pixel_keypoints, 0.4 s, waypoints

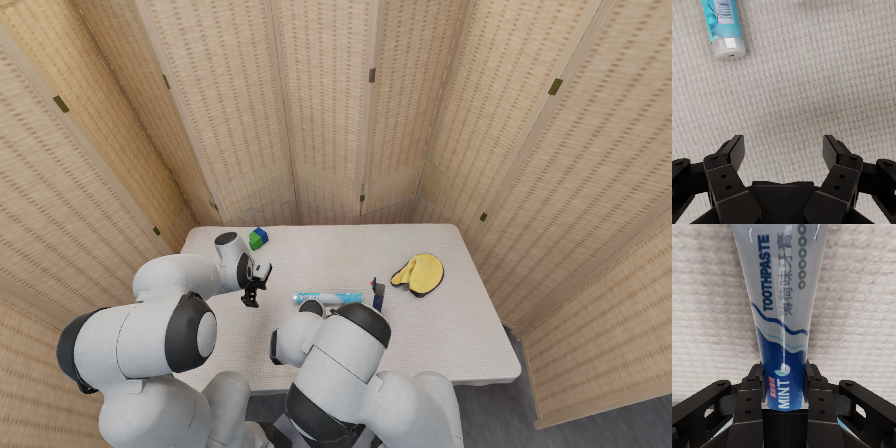R -82 384 1106, -3 40 91, -100 6 -6, 28. L -293 276 1073, 12 72 69, -19 70 -69, 69. Camera 1098, -2 -69 -73

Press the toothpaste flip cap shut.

R480643501484646500479647502 L414580500420625496429591504
